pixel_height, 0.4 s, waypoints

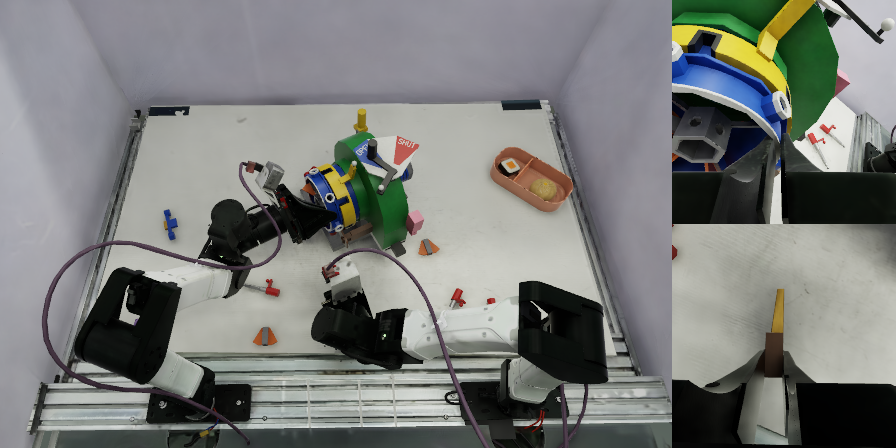R -5 905 337, -28 59 76, 92 -5 38, 14. L -32 772 481, 88 -6 47, 37 -53 -76, 5. Camera 971, -2 86 51, 100 2 0

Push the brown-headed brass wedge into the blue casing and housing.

R368293122510490507486 L331210200501499500495
